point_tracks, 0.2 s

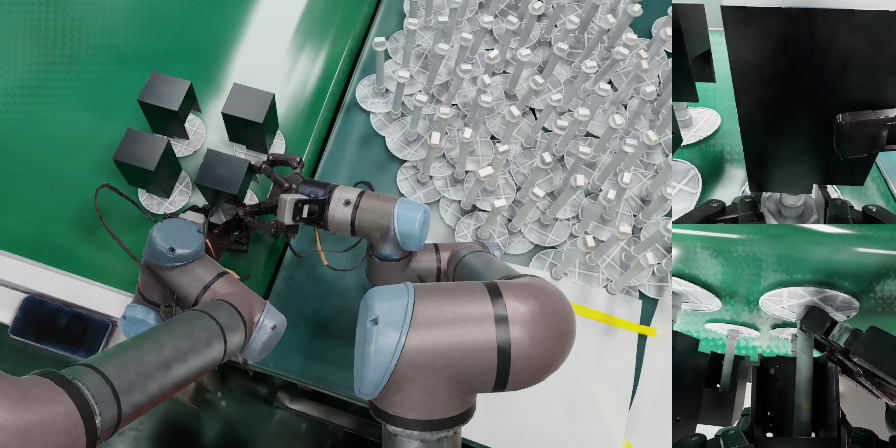R -164 -64 1083, -94 -22 28, -30 91 -27, 63. L -190 -28 1161, 26 -56 79, 96 27 -11, 44. Camera 1099, 0 -38 -93
0: (304.0, 200.9, 1.050)
1: (245.9, 163.2, 1.094)
2: (228.9, 208.3, 1.072)
10: (201.2, 248.0, 1.067)
11: (246.1, 212.9, 1.157)
12: (212.7, 203.3, 1.164)

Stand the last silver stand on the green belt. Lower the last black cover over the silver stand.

0: (303.1, 202.7, 1.048)
1: (240.9, 176.5, 1.088)
2: (231.6, 199.6, 1.074)
10: (197.6, 253.8, 1.054)
11: (243.1, 220.7, 1.149)
12: (209.2, 210.9, 1.156)
